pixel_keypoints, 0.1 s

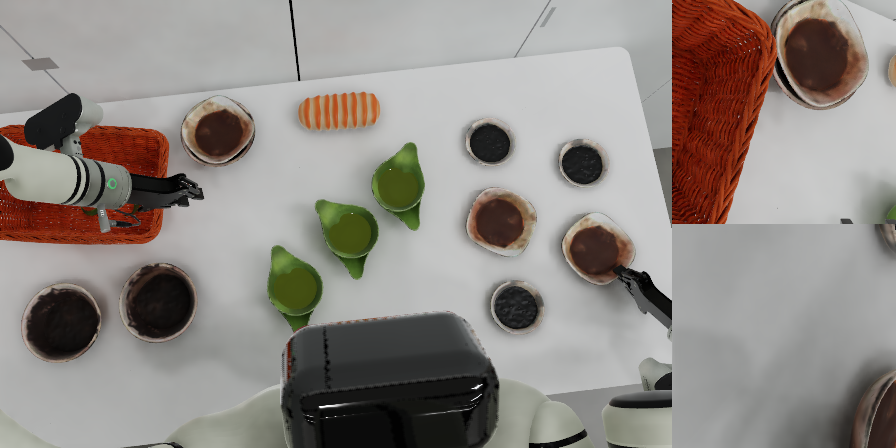R 477 83 1015, -31 -52 79, -45 -66 -61, 5. L -215 -39 881, 46 6 89, 84 -34 -41, 22. Camera 1032, 0 -21 -98

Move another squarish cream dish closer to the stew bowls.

R844640471791575472788564475 L290446500365451499341468501
